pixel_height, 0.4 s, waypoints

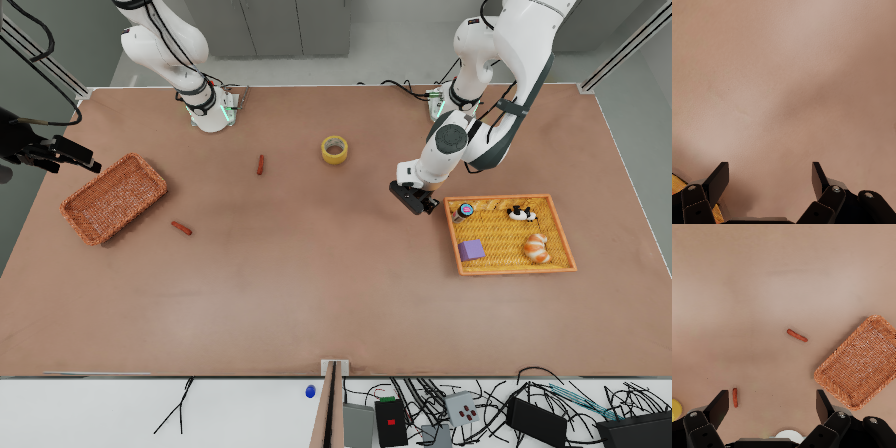R -545 471 288, 3 100 8, -100 2 3, 89. L 254 832 368, 1 100 0, -65 1 76, 82. Camera 938, -1 94 33, 100 1 0

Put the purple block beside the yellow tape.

L461229127501545501499
